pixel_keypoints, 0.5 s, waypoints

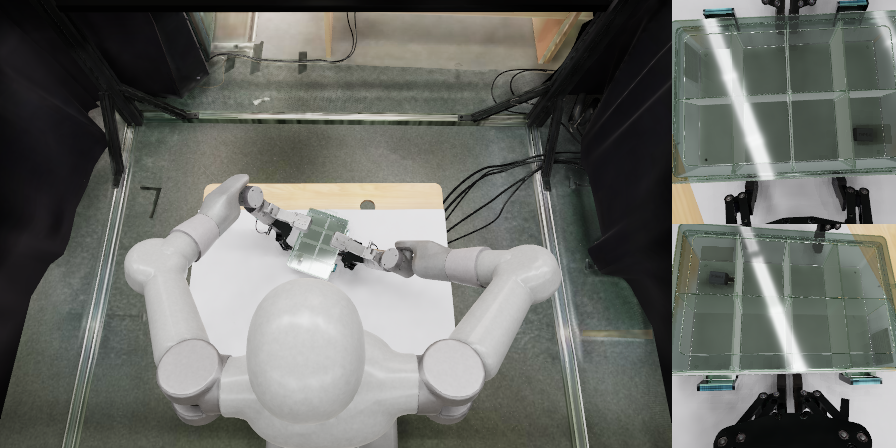R 19 89 1398, -59 -6 81, 33 -93 18, 6. L -130 38 1418, 46 44 77, -34 89 -31, 70. Camera 1374, -1 -33 -94

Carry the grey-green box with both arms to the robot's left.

R527547496502544497504537495 L440492494457541493468497495
